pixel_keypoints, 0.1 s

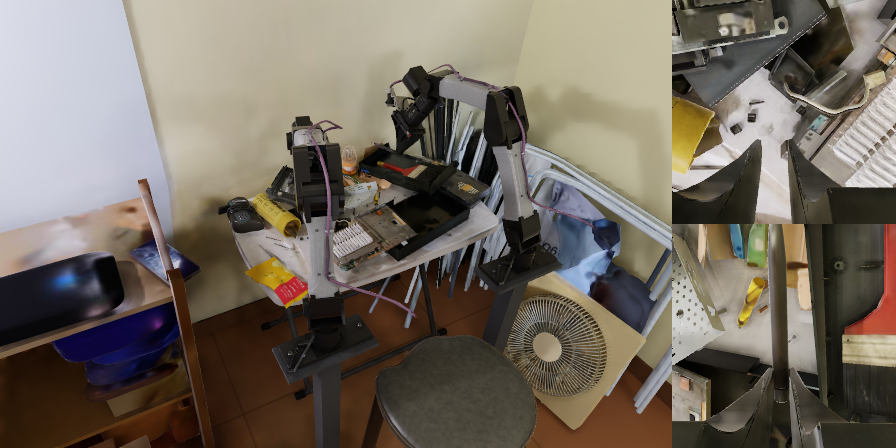R 196 -232 1518, -51 56 65, 72 -14 68, 10. L -46 -62 1356, 23 43 87, 92 20 -34, 16. Camera 930, 0 -77 -63

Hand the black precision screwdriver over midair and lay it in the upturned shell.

R590341523567383529571381524 L472446509485485506473477508
